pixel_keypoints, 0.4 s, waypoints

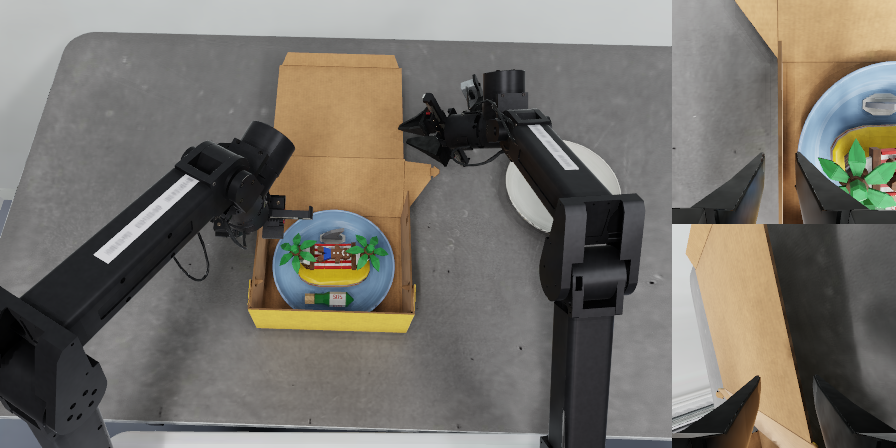R 126 -156 957, -76 -7 64, 51 55 66, 33. L -118 4 819, 1 22 98, 100 3 -1, 19. Camera 848, 0 -45 -89

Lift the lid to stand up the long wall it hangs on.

R619363514551350513565382516 L411479529438506525410504525
